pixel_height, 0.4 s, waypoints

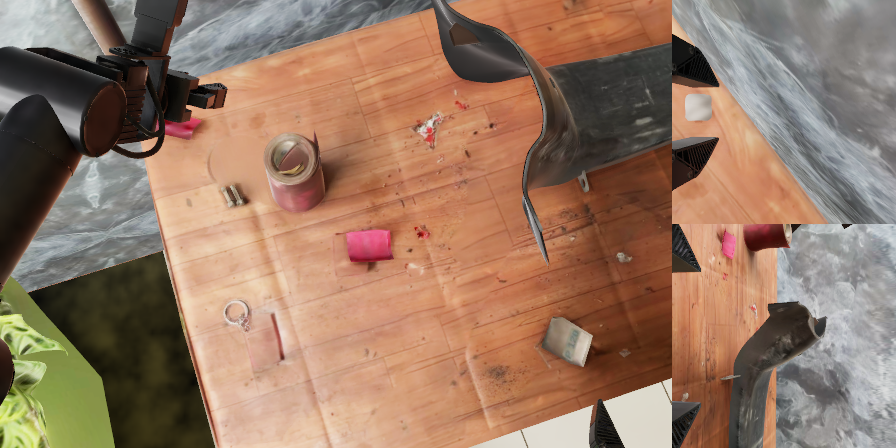R 325 786 67, -27 26 93, 96 -1 29, 103. L -191 902 472, 17 86 49, 94 0 -33, 46. Camera 944, 0 96 29, 100 0 0

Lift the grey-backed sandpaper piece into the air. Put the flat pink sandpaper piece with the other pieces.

L194080067501500500501
